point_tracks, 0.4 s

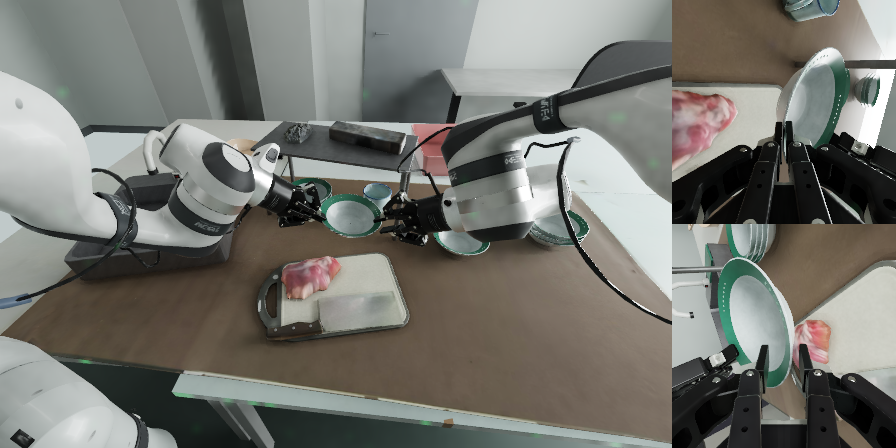R 108 1 675, -68 16 71, 50 82 29, 30. L -38 -17 690, 68 34 65, 67 -66 -35, 6. Camera 623, -2 -76 -65
0: (428.8, 215.3, 0.589)
1: (377.3, 215.9, 0.668)
2: (386.8, 233.1, 0.682)
10: (280.1, 196.8, 0.611)
11: (323.9, 213.5, 0.685)
12: (316.8, 220.7, 0.694)

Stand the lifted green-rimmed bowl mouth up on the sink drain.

0: (450.0, 214.9, 0.575)
1: (394.8, 215.8, 0.653)
2: (404.3, 233.5, 0.667)
10: (233.6, 196.4, 0.630)
11: (279.6, 209.8, 0.712)
12: (275.1, 215.7, 0.718)
